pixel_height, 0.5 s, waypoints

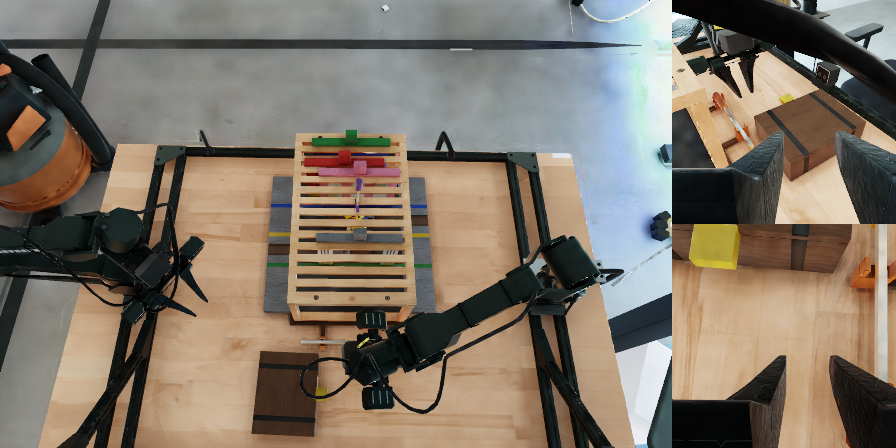R 44 993 128, -48 88 -3, -5 1 100, 24. L -254 829 210, 76 36 -54, -58 0 -82, 28. Camera 1047, 0 91 41, 100 0 0

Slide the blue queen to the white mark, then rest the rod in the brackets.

R356368053500500500501 L197305219500500501501
